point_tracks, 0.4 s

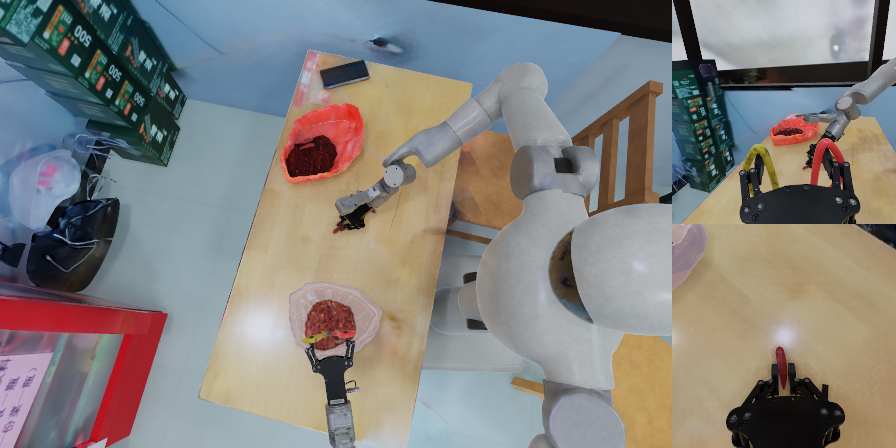R 21 4 1198, -60 54 59, -52 -83 22, 11. L -15 259 869, -14 -98 16, 99 -14 3, 70. Camera 1172, 0 -26 -97
0: (368.1, 203.3, 1.128)
1: (345.4, 229.5, 1.195)
2: (340.1, 221.2, 1.202)
10: (337.0, 395.8, 0.849)
11: (349.2, 336.6, 0.870)
12: (309.4, 342.6, 0.867)

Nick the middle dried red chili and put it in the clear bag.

0: (367.9, 203.8, 1.109)
1: (345.0, 230.8, 1.175)
2: (340.1, 223.8, 1.180)
10: (337.0, 395.7, 0.849)
11: (349.3, 336.6, 0.870)
12: (309.2, 342.6, 0.867)
